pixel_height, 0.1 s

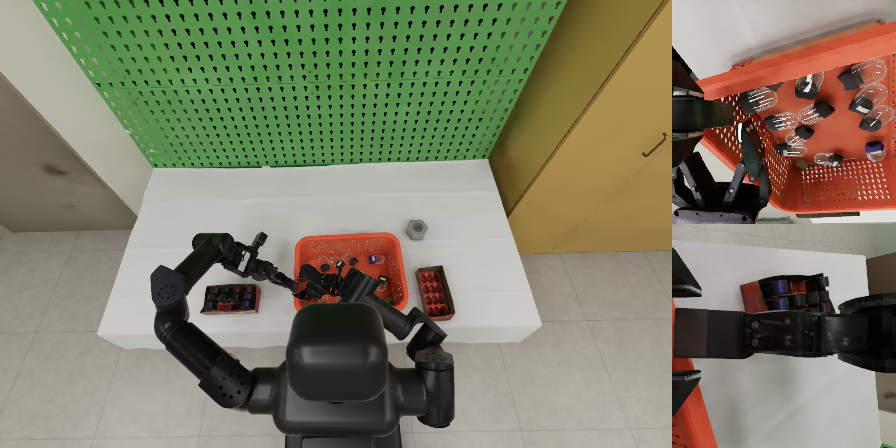R -177 1238 483, -77 61 20, 24 -1 97, 53. L -228 1208 495, 72 67 -18, 65 -75 -16, 22. Camera 1403, -2 85 53, 100 2 0

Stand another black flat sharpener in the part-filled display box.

R298287165500500500501 L283282193500500500478
